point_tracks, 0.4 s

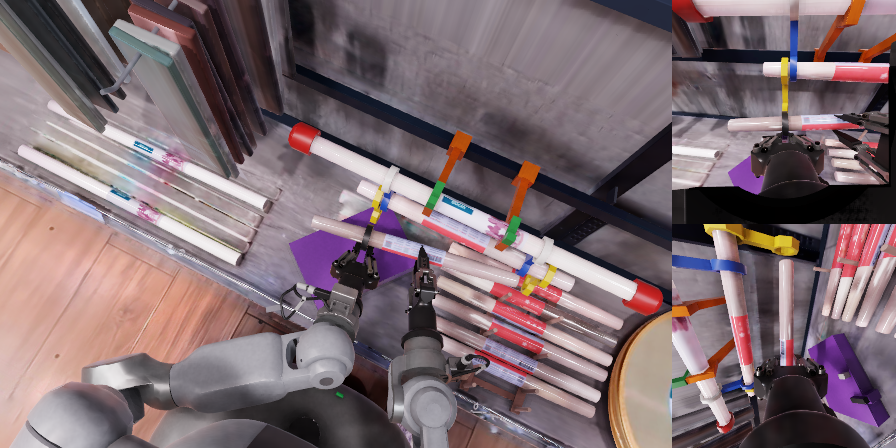R 161 60 1084, 7 -78 63, -11 62 78, 30. L 62 32 1135, 27 -61 75, 95 29 -10, 12. Camera 1291, 0 -29 -96
0: (422.0, 310.5, 1.008)
1: (423.3, 247.9, 1.064)
2: (417.3, 263.1, 1.103)
10: (352.4, 281.4, 1.046)
11: (374.8, 242.6, 1.134)
12: (359.5, 237.9, 1.137)

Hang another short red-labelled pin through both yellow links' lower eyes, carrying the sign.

0: (421.9, 310.4, 1.008)
1: (422.5, 249.8, 1.069)
2: (418.0, 261.4, 1.098)
10: (357.7, 282.6, 1.045)
11: (385.0, 245.3, 1.132)
12: (359.2, 237.4, 1.137)
